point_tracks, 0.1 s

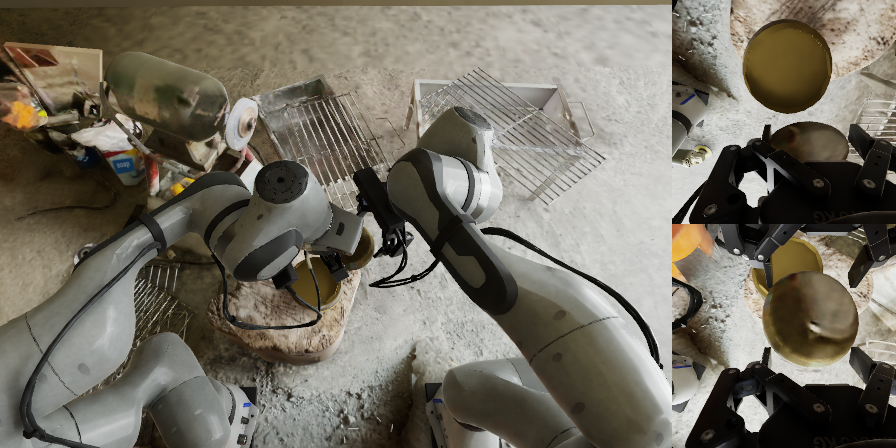R 64 31 854, -43 56 70, -44 -81 38, 88. L -11 60 834, 17 34 93, -44 -81 38, 88. Camera 1158, 1 -50 -87
0: (396.3, 204.8, 0.770)
1: (378.1, 260.0, 0.834)
2: (354.3, 218.1, 0.875)
10: (318.5, 235.0, 0.723)
11: (319.6, 231.9, 0.854)
12: (342.4, 275.5, 0.813)

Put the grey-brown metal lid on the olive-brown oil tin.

0: (392.6, 210.8, 0.763)
1: (373.4, 266.0, 0.826)
2: (350.0, 223.3, 0.867)
10: (319.9, 236.9, 0.717)
11: (321.6, 232.8, 0.848)
12: (344.2, 277.0, 0.808)
